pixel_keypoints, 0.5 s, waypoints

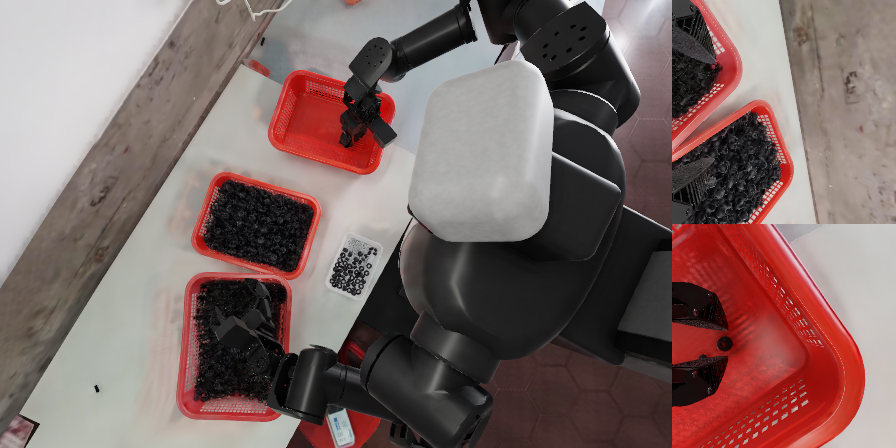R 50 -257 1127, -6 26 96, -79 58 -21, 26. L -264 166 891, -57 -51 65, 72 -68 9, 92. Camera 1123, 0 -12 -99

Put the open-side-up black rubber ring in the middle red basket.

R521335421524362430510379427
